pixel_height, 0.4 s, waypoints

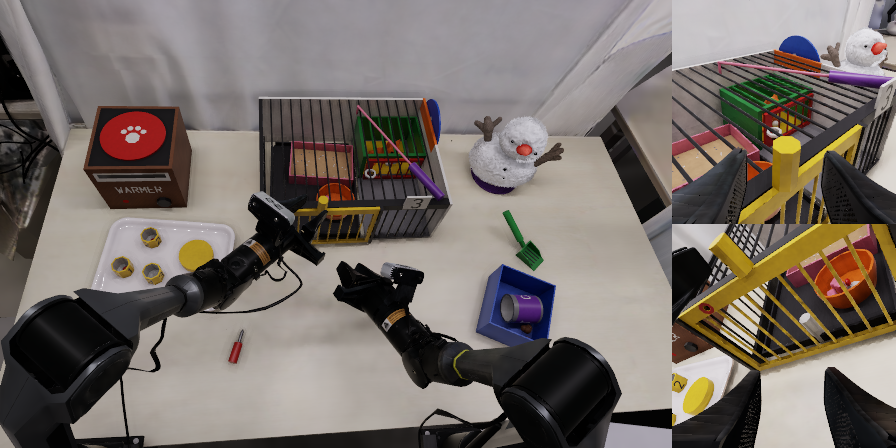R 108 738 314, -46 38 80, 80 58 18, 36. L 25 676 405, 63 18 76, 77 0 -64, 41. Camera 867, 9 87 48, 99 -10 0

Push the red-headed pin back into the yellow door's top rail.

R352270130500500500501 L273288126468470501501
